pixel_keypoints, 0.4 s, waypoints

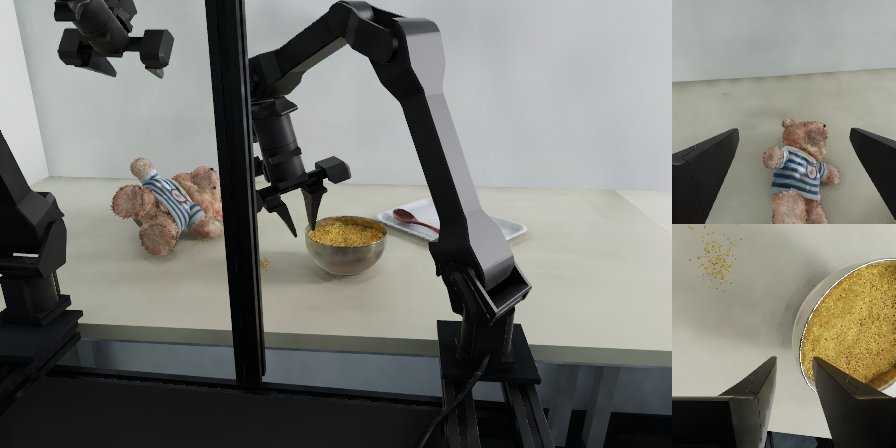R -54 5 880, 23 88 41, 90 -35 26, 27. L -357 -270 968, 11 32 94, 99 6 -14, 86. Camera 418, 0 -93 -37

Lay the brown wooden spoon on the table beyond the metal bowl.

R492362524490469530512458533 L266209500329276500274273500
